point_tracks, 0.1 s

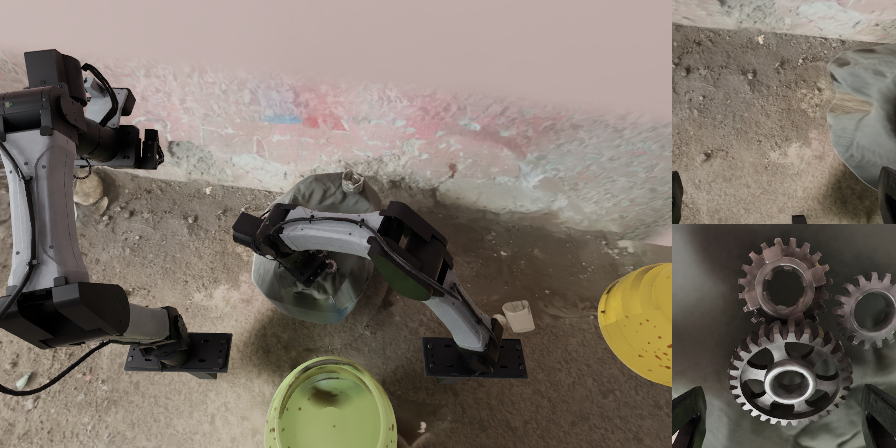R -75 93 929, 13 30 95, 75 60 -29, 78. L -368 -122 726, 1 3 100, 100 2 -1, 98. Camera 886, 1 -49 -87
0: (291.3, 252.4, 0.815)
1: (288.1, 251.1, 0.943)
2: (319.0, 277.8, 0.915)
10: (90.3, 140.0, 0.606)
11: (164.1, 156.7, 0.725)
12: (98.8, 155.5, 0.726)

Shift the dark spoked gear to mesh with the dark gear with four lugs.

0: (292.8, 254.2, 0.822)
1: (290.7, 251.7, 0.950)
2: (321.3, 278.8, 0.921)
10: (90.3, 140.0, 0.606)
11: (164.1, 156.6, 0.725)
12: (98.8, 155.4, 0.726)
